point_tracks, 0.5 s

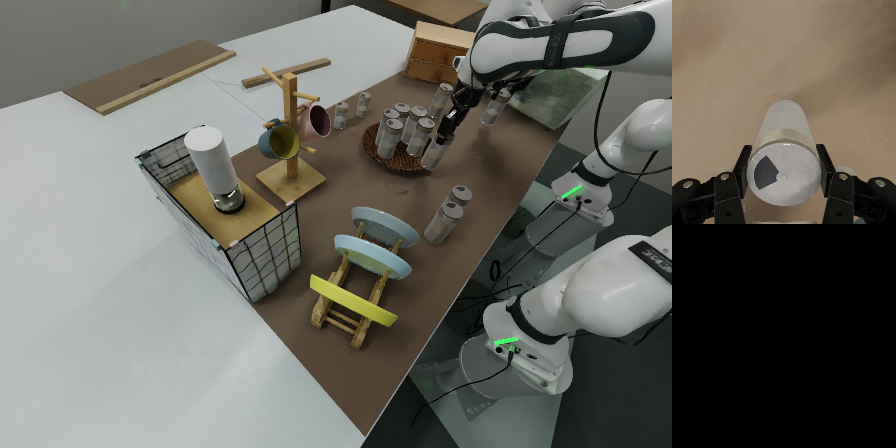R 637 -488 1031, -8 57 82, 100 1 10, 57. L 326 -259 802, -12 59 80, 66 -55 51, 57. Camera 619, 11 -58 -81
0: (521.2, 64.7, 0.933)
1: (491.6, 97.0, 1.027)
2: (510.3, 98.1, 1.034)
10: (464.6, 99.1, 0.706)
11: (450.3, 132.8, 0.821)
12: (438.7, 142.8, 0.782)

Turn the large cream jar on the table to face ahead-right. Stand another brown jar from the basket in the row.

0: (550.6, 71.4, 0.896)
1: (522.1, 102.3, 1.002)
2: (530.1, 107.7, 0.984)
10: (491.9, 117.8, 0.660)
11: (463.3, 151.7, 0.766)
12: (471.4, 160.2, 0.747)
